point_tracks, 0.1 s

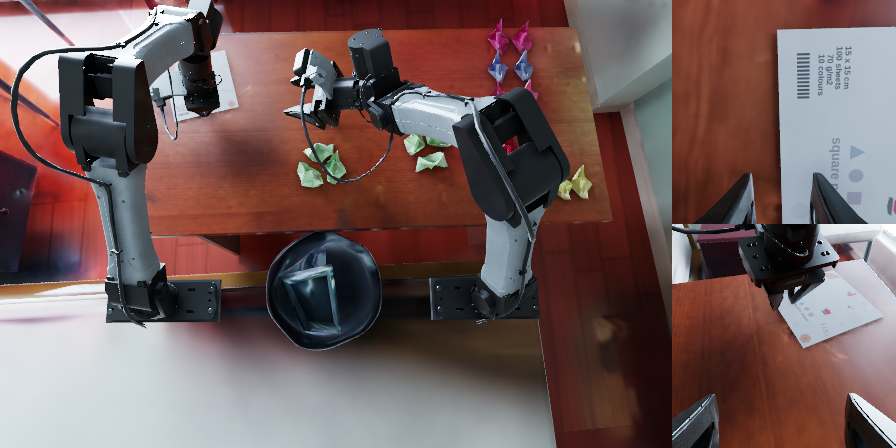R -80 -245 774, -91 -7 41, 16 -97 19, 62. L -295 -259 885, -23 25 94, -26 -95 19, 29. Camera 867, 3 -18 -98
0: (351.9, 93.6, 0.725)
1: (290.6, 116.8, 0.767)
2: (298.2, 78.4, 0.782)
10: (197.3, 74.2, 0.772)
11: (200.3, 96.9, 0.890)
12: (204.6, 116.7, 0.881)

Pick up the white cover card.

0: (351.9, 93.6, 0.725)
1: (290.7, 116.9, 0.767)
2: (298.3, 78.5, 0.782)
10: (198.1, 76.7, 0.785)
11: (201.0, 98.3, 0.903)
12: (205.4, 117.8, 0.894)
